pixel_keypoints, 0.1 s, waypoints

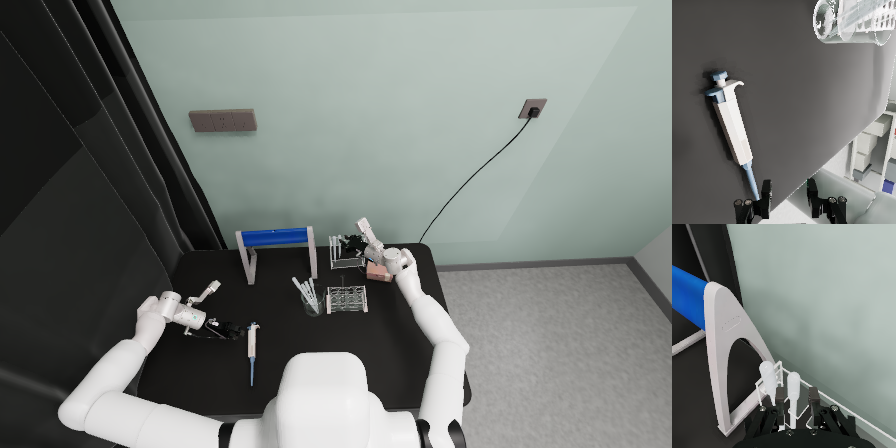R 36 65 1289, -66 -28 70, 71 -54 46, 23. L -350 391 1108, 71 49 50, 70 -47 -54, 35. Camera 1228, -1 -66 -75

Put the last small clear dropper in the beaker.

R528537506502528504511517508 L371647500407661498397668503
